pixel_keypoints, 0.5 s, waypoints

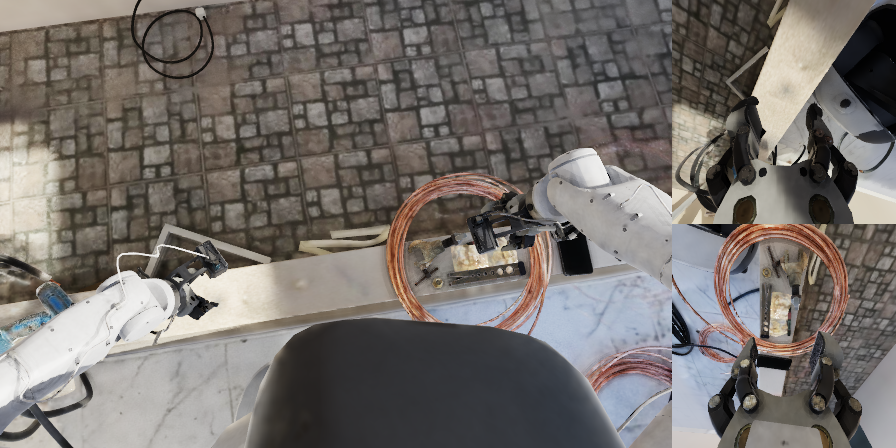R 328 12 995, -25 30 92, -29 -93 23, 77. L -287 149 1058, 24 5 97, 63 75 -19, 60. Camera 1194, 0 -24 -97

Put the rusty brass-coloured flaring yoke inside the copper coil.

done
